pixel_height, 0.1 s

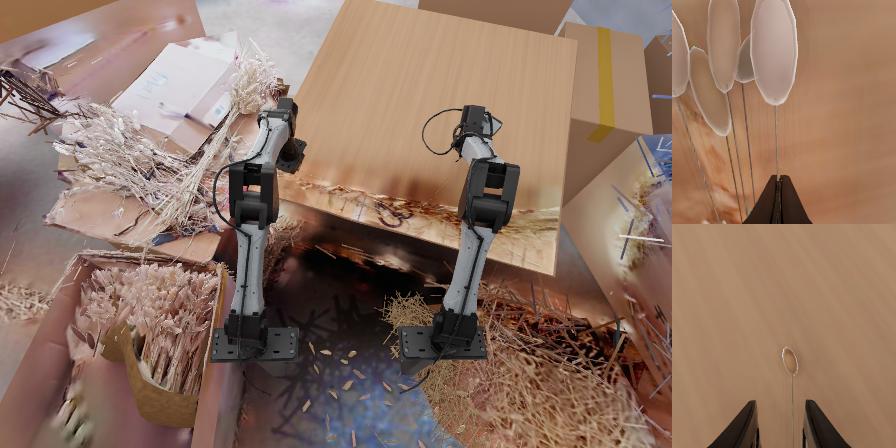R 444 912 764, 47 71 52, 72 3 -69, 24. L -114 928 694, 12 98 15, 42 -19 89, 1. Camera 1455, 1 88 47, 100 -1 0

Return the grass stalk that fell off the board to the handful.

R475148543500500500501 L295169525498500501499
